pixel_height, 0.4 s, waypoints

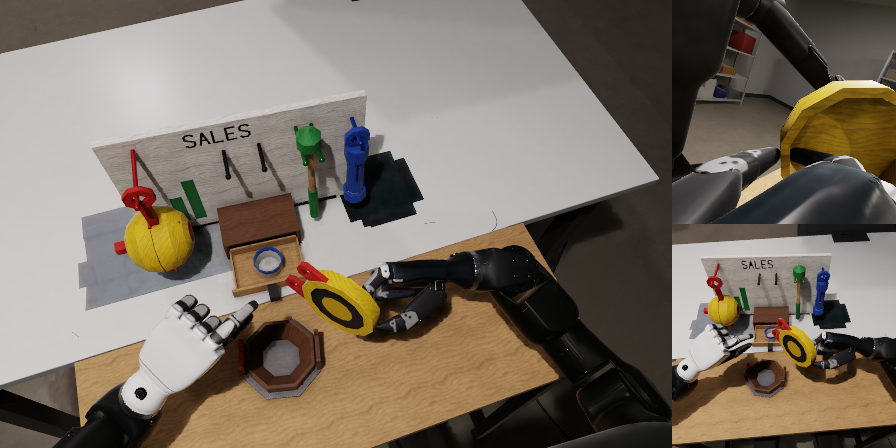R 46 677 240, -54 -12 -83, -77 -34 55, 6, tips -30 93 168, -32 127 174, -32 98 117, -52 101 114, -69 103 109. L -108 655 252, 70 16 70, 27 -96 -5, 35, tips -7 84 174, -7 139 185, 6 98 122, 25 101 123, 44 103 122. Camera 862, 0 87 50, 100 0 0

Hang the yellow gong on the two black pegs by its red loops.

R371326187501499500494t500500500 L251311208500500500507t500501500i500500500
